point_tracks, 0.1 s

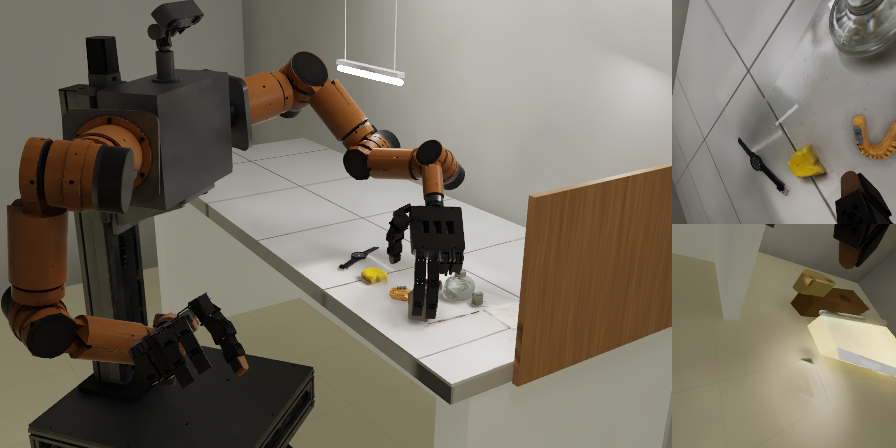R -207 275 1390, 72 69 -3, 35 -32 88, 150, tips -94 -46 167, -184 -207 115, -160 -231 111, -37 -90 42, -19 -109 35. L 186 123 1934, -29 59 76, 58 74 -35, 150, tips -95 48 166, -181 206 117, -157 229 113, -37 91 43, -18 109 36. Camera 854, 0 -94 -34
0: (172.6, 331.1, 1.394)
1: (196.1, 402.8, 1.315)
2: (242.2, 355.4, 1.464)
3: (-0.094, -0.046, 0.167)
4: (-0.184, -0.207, 0.115)
5: (-0.160, -0.231, 0.111)
6: (-0.037, -0.090, 0.042)
7: (-0.019, -0.109, 0.035)
10: (428.7, 246.0, 1.844)
11: (431.8, 299.5, 1.905)
12: (389.9, 247.9, 1.964)
13: (-0.095, 0.048, 0.166)
14: (-0.181, 0.206, 0.117)
15: (-0.157, 0.229, 0.113)
16: (-0.037, 0.091, 0.043)
17: (-0.018, 0.109, 0.036)

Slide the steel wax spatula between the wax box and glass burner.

4: (-0.184, -0.207, 0.116)
5: (-0.160, -0.230, 0.112)
6: (-0.038, -0.091, 0.042)
7: (-0.019, -0.109, 0.034)
10: (428.5, 246.5, 1.846)
11: (431.6, 299.9, 1.907)
12: (389.8, 248.2, 1.967)
17: (-0.018, 0.109, 0.035)
